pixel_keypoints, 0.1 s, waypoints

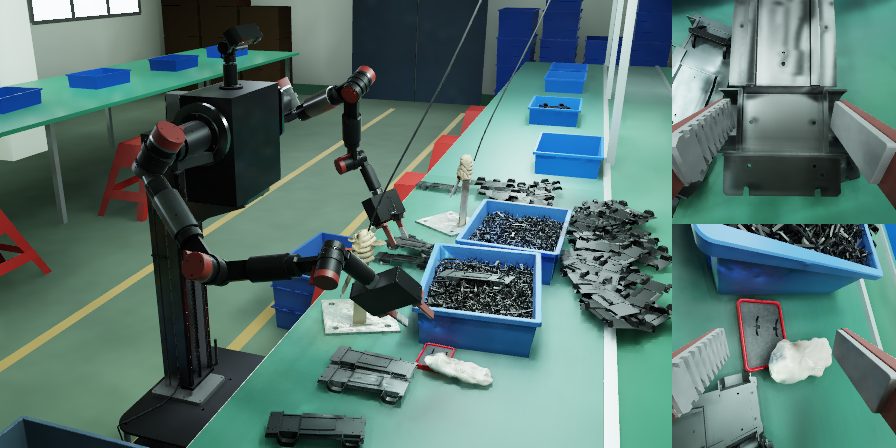R 190 219 1638, 67 56 49, 72 -32 -62, 69. L 204 47 2266, 42 91 -3, -63 26 -73, 63. Camera 894, 0 -94 -34

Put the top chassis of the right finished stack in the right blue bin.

R548600500564645501596631499 L542436489552489492563482485
